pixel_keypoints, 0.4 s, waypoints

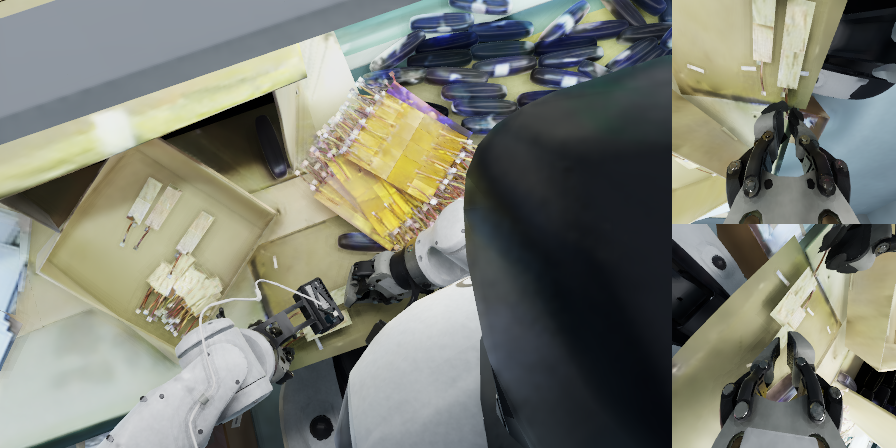R 23 106 1049, -64 36 68, -76 -46 -46, 9. L -78 182 1017, 20 7 98, 54 83 -17, 2. Camera 1076, 0 -17 -99

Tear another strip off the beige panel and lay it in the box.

R573564492524609494508595491 L423706496450695498444680497
